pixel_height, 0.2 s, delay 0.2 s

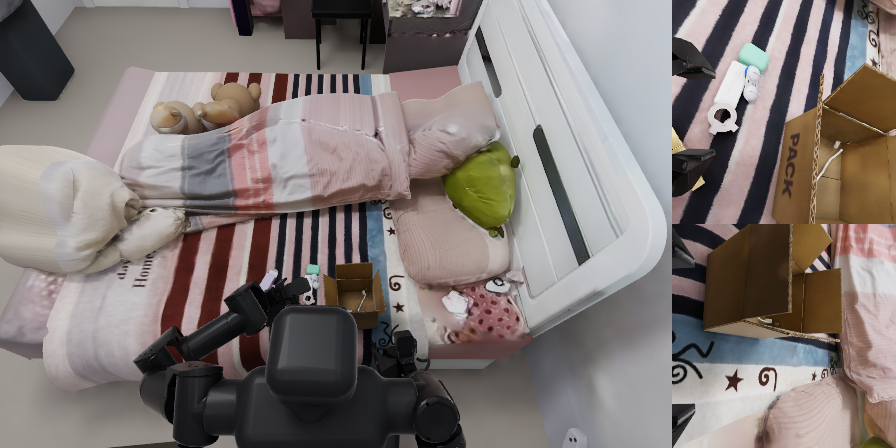R 182 1226 373, -15 55 82, 99 2 17, 105. L -120 1255 522, 44 80 40, 35 25 -90, 66. Camera 1360, 1 83 55, 100 -1 0

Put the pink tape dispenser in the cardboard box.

L300299084502497500500
